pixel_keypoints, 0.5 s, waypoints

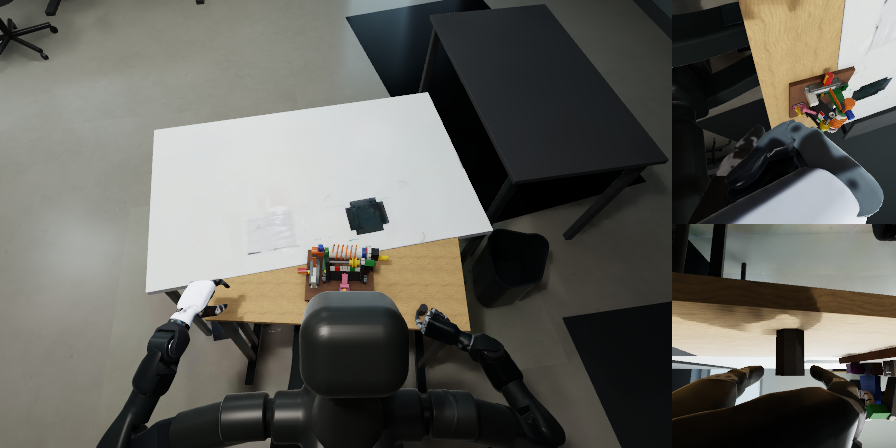R 291 282 1276, -12 -47 87, -99 13 -7, 40, tips -22 101 165, -25 160 181, -27 98 112, -47 103 114, -64 103 107. L -317 210 1137, 72 22 66, 5 -96 26, 44, tips 48 104 159, 50 170 163, 42 111 103, 62 113 95, 77 117 89. Camera 1272, 0 -52 -85

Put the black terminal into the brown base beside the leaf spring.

R601666510598624509578629508t500501500i500499500m500500500 L350603500392590501389628499t500501500i500500500
